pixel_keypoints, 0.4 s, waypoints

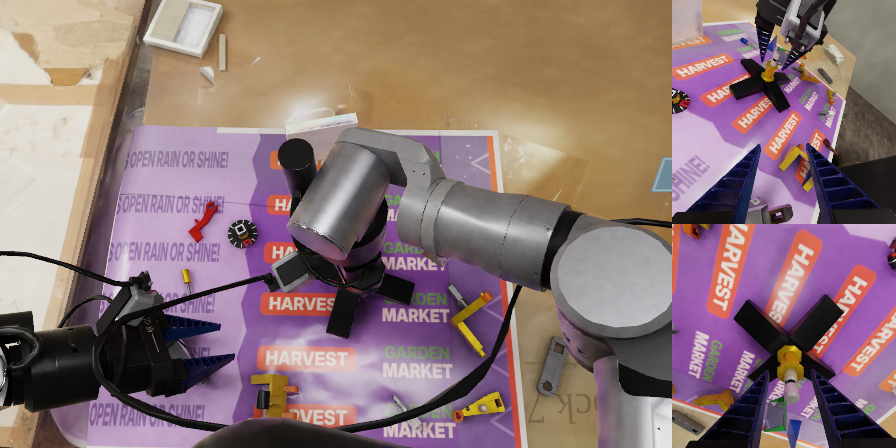R 25 62 808, 0 38 93, -45 -83 34, 49. L -154 157 734, 85 -8 52, 47 56 -69, 55. Camera 862, 0 -34 -94

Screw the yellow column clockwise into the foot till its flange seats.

R519521509521575517513552499 L292702499395706497376644501
